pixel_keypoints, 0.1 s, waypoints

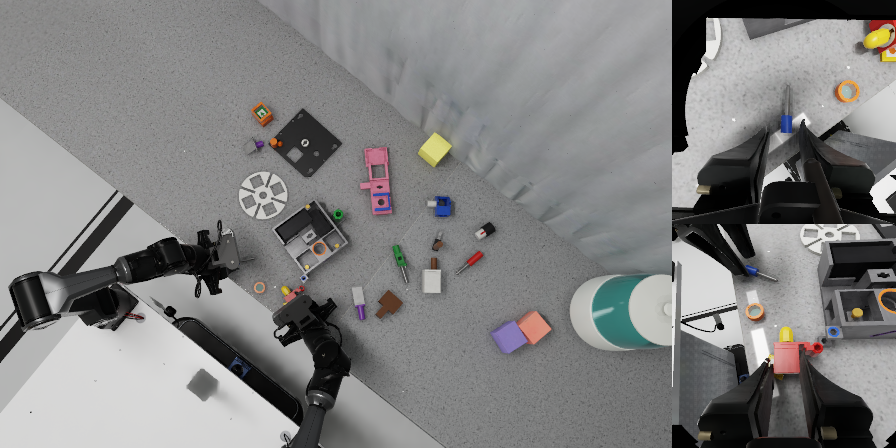R -92 184 1457, -40 -41 82, 80 -59 10, 26. L -252 89 1478, 39 7 92, 24 96 -17, 33. Camera 1503, 1 -16 -99

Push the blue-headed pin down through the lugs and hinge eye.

R480663500457624501464616499 L365557508397573508393544507
